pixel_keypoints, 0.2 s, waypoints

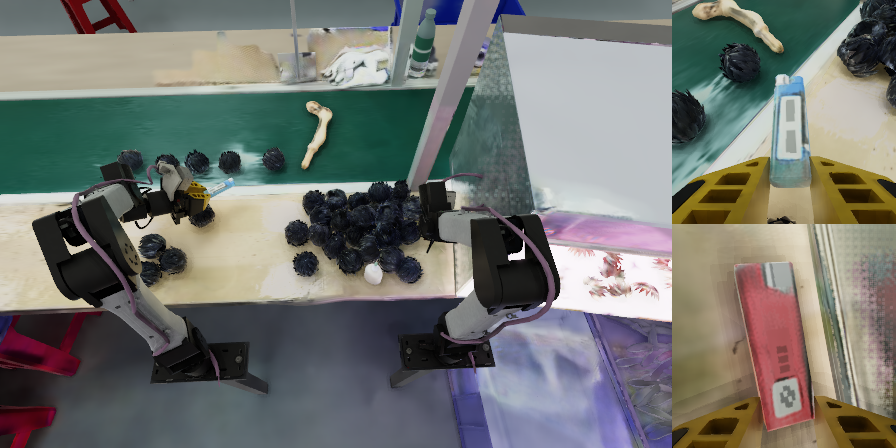R 287 14 959, 36 4 93, 93 11 -36, 25. L -332 -75 886, 75 -25 62, 57 71 -41, 20. Camera 865, 0 -49 -87

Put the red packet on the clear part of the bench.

R603484432598485440612487444 L318471500371462503367450498
